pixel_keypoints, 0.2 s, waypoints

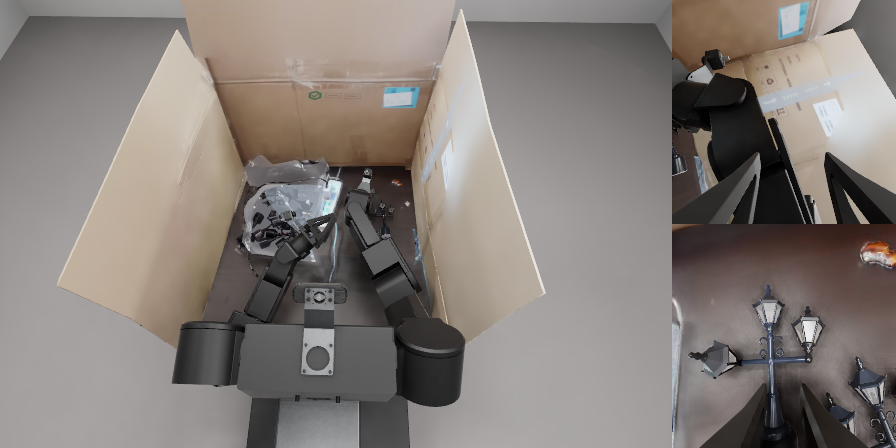R 96 -79 1395, 15 -3 99, 96 25 -14, 25. L -12 -15 1153, 76 -65 5, -7 -17 -98, 50. Camera 1207, -1 -49 -87

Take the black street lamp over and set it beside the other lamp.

R524466489520464491536470490 L464533500495489496497496503
